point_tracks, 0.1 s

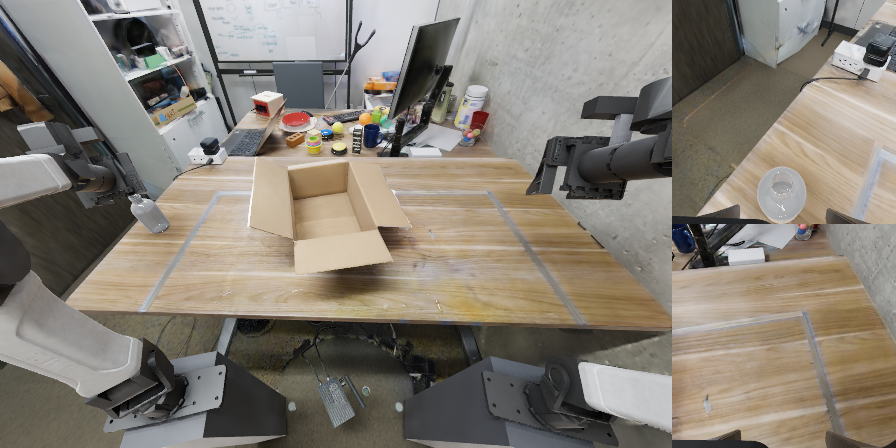R 451 -63 469, 18 -10 98, 98 13 -16, 74. L -559 -74 599, -41 -14 90, 87 -37 33, 74. Camera 542, -1 -69 -73
0: (609.1, 191.8, 0.351)
1: (525.8, 191.8, 0.477)
2: (576.5, 196.5, 0.461)
10: (104.0, 197.8, 0.491)
11: (147.8, 190.8, 0.615)
12: (106.7, 202.3, 0.584)

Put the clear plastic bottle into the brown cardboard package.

0: (609.0, 191.9, 0.352)
1: (525.8, 191.9, 0.477)
2: (576.5, 196.6, 0.461)
10: (107.9, 198.0, 0.505)
11: (147.7, 192.1, 0.627)
12: (111.9, 202.2, 0.599)
